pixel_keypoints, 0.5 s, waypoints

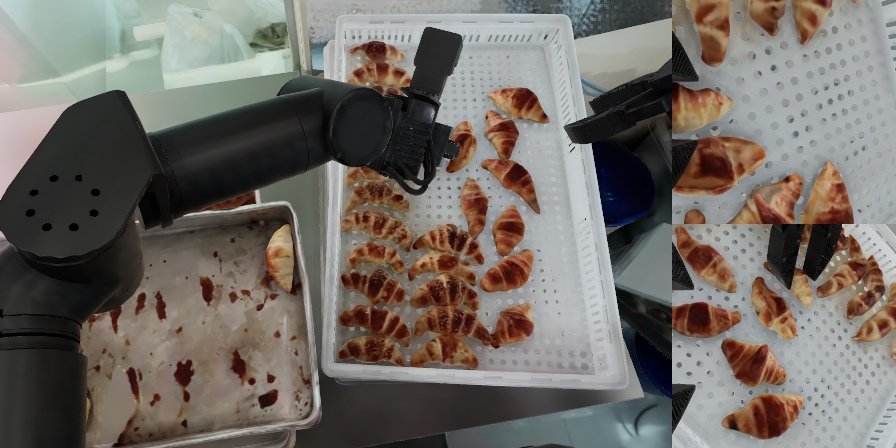R 333 -138 656, -42 14 90, 71 -56 42, 63. L 151 -126 778, 31 -10 95, 91 33 -26, 40. Camera 921, 0 -36 -93

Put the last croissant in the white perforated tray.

R839295500730371499763324502 L583376502613392501574376503
